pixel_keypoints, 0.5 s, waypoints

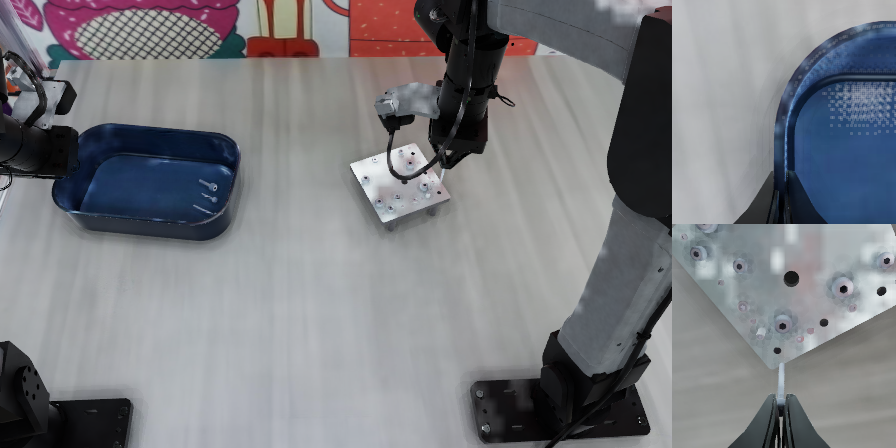R 151 -88 685, -1 58 82, 17 -80 57, 6. L -386 -88 734, 6 9 99, 100 5 -6, 4. Camera 636, 3 -53 -85

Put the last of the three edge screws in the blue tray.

R634281473611394484612378479 L180380500244411500230409500
